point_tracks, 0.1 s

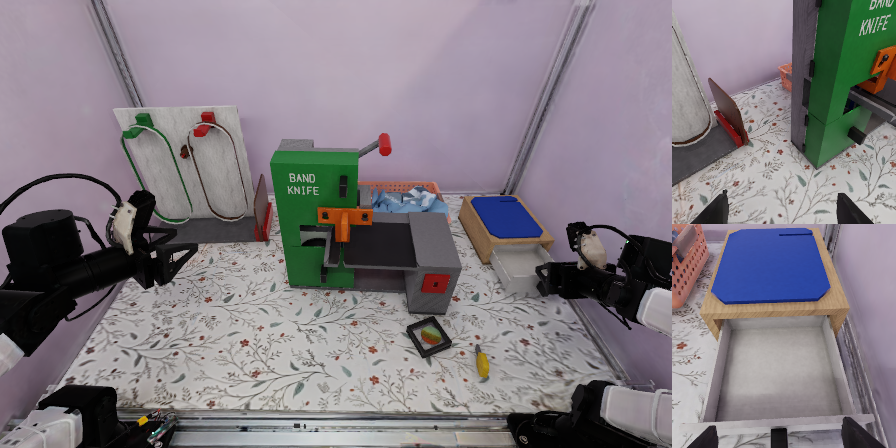R 485 101 705, -3 -12 99, 100 -4 3, 72. L -283 32 583, 60 -30 75, 79 40 -47, 66. Camera 647, -1 -77 -64
0: (603.5, 286.9, 0.586)
1: (536.1, 270.7, 0.704)
2: (576.8, 268.7, 0.707)
10: (105.8, 267.6, 0.493)
11: (194.3, 251.8, 0.562)
12: (167.7, 231.6, 0.603)

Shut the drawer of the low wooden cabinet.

0: (599.3, 295.1, 0.594)
1: (533.2, 279.8, 0.712)
2: (573.9, 277.7, 0.715)
10: (105.9, 267.6, 0.493)
11: (194.3, 251.8, 0.562)
12: (167.8, 231.7, 0.602)
